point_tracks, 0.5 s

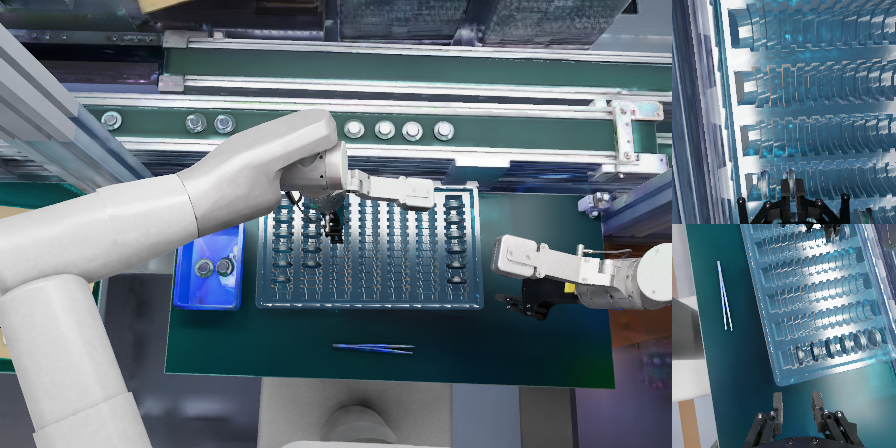R 243 86 813, -46 11 88, 21 -95 22, 28. L 6 -10 952, 14 23 96, -2 97 -23, 5. Camera 961, 0 -23 -97
0: (580.6, 284.1, 0.707)
1: (507.1, 302.5, 0.808)
2: (511.9, 268.8, 0.819)
10: (328.0, 197.5, 0.837)
11: (339.2, 225.3, 0.950)
12: (339.6, 210.5, 0.955)

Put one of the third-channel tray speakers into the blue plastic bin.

0: (580.5, 284.0, 0.707)
1: (507.0, 303.0, 0.808)
2: (512.0, 268.3, 0.819)
10: (323.2, 193.7, 0.809)
11: (335.2, 221.0, 0.922)
12: (335.5, 208.8, 0.927)
